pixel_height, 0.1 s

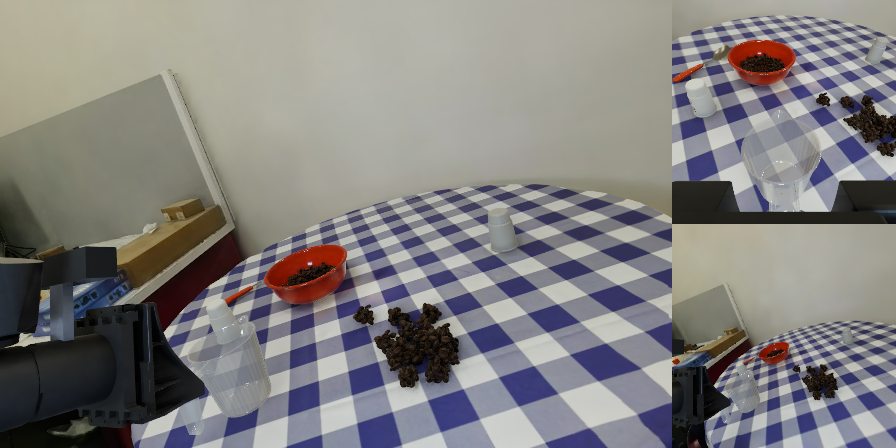R -238 239 336, 37 49 79, 92 -6 -39, 22. Camera 339, -10 31 95, 95 30 0

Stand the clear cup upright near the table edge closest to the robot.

R187394092507497499478
